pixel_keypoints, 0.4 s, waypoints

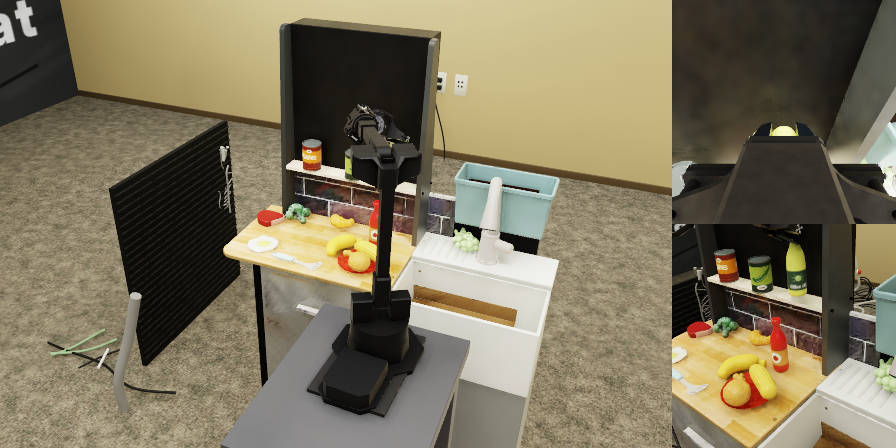R 124 -185 1393, 48 12 87, 82 28 -49, 17. Camera 776, 0 -87 -49

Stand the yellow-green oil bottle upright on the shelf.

R535358507548374510569383503
